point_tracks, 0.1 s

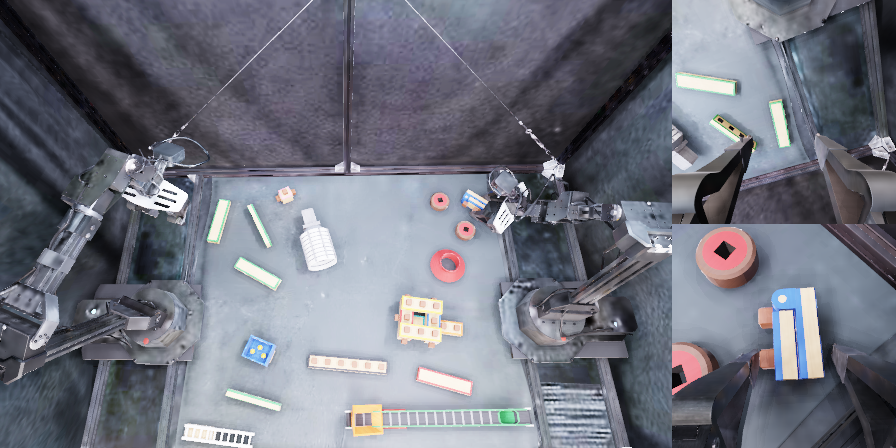R 397 -52 1149, -55 -12 83, 62 -72 30, 55. L -370 -16 908, 2 39 92, -94 -30 15, 56. Camera 1056, -2 -40 -92
0: (518.2, 209.0, 1.050)
1: (471.9, 214.8, 1.138)
2: (485.7, 195.7, 1.161)
10: (143.5, 191.0, 0.798)
11: (152.6, 211.3, 0.914)
12: (183.1, 221.8, 0.903)

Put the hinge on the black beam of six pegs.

0: (517.6, 209.5, 1.049)
1: (471.1, 215.9, 1.137)
2: (484.9, 196.1, 1.160)
10: (143.6, 191.0, 0.798)
11: (152.5, 211.4, 0.914)
12: (183.2, 221.8, 0.903)
